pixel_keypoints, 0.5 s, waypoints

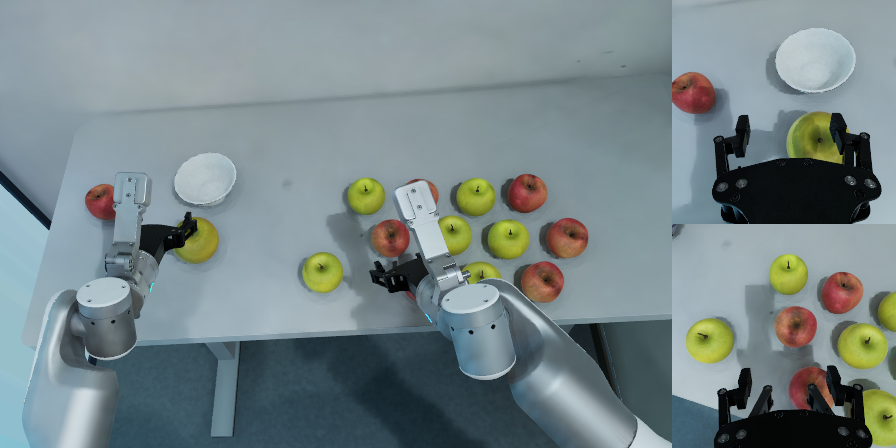R 99 52 838, -18 -23 95, 94 -33 10, 70. L -272 -6 915, -1 -47 88, 100 3 2, 71. Camera 874, -8 -51 -85

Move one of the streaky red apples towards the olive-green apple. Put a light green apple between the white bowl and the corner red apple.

R724631502658583506721567496 L415620449475578450418536458
